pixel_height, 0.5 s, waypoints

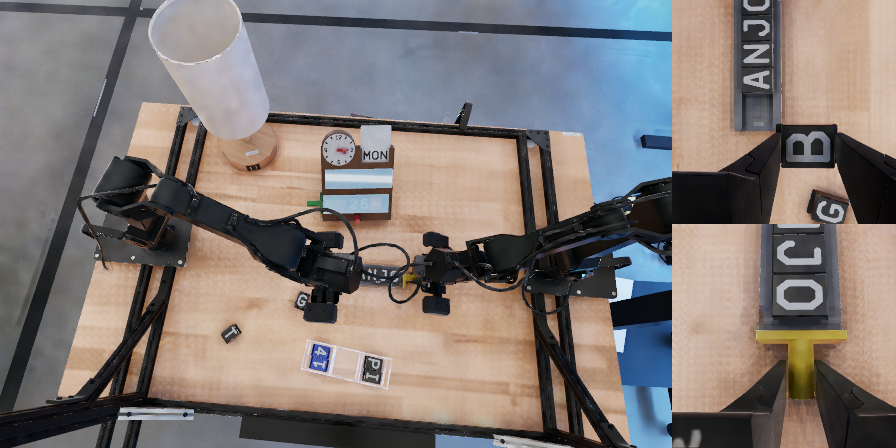R 188 889 184, -50 86 4, 8 0 100, 14. L 4 809 154, 36 93 -3, -9 0 -100, 31. Camera 905, 0 94 34, 100 0 0

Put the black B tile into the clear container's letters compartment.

R415278017500500500486 L342293123500500500469
